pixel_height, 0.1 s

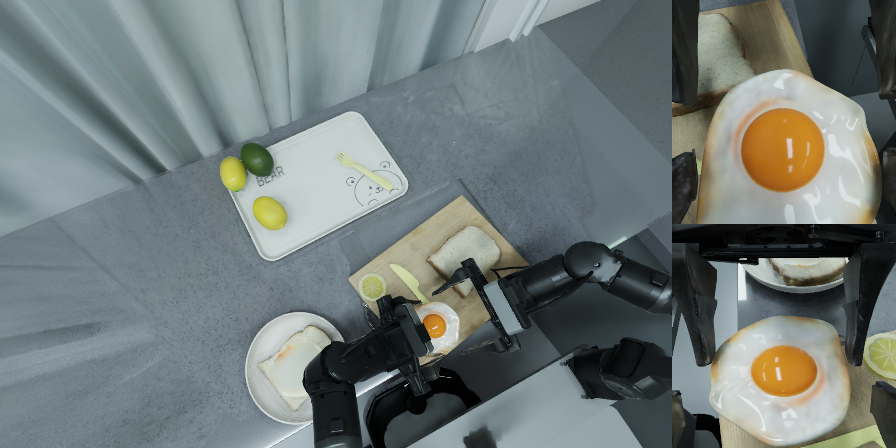R 200 640 64, -76 57 -32, -38 1 93, 99. L 156 654 47, 75 60 29, 37 -1 -93, 89. Camera 763, 0 94 35, 100 0 0

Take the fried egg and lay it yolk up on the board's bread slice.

R448321115500501500501 L427331109500500500497
